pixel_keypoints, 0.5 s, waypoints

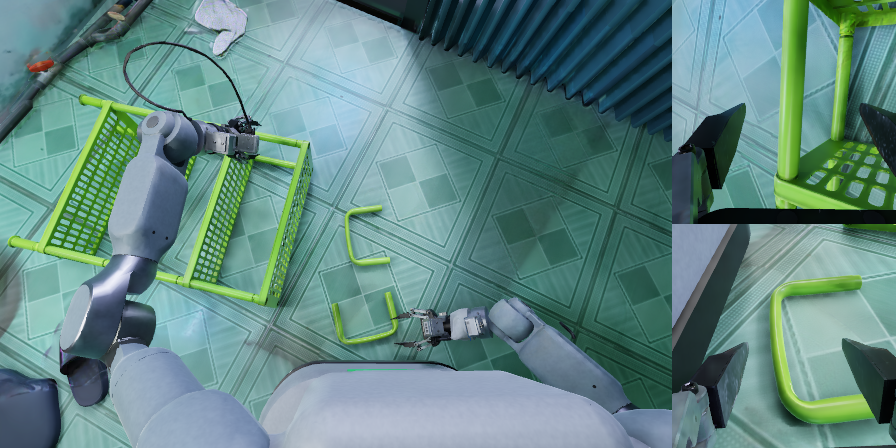R 163 293 971, -84 23 49, -12 -96 25, 62. L -208 -226 954, 38 -20 90, -14 95 27, 74. Camera 1103, 0 -26 -97

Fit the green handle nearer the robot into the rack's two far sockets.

R596654507557685505551644503 L396367511422393510427346512
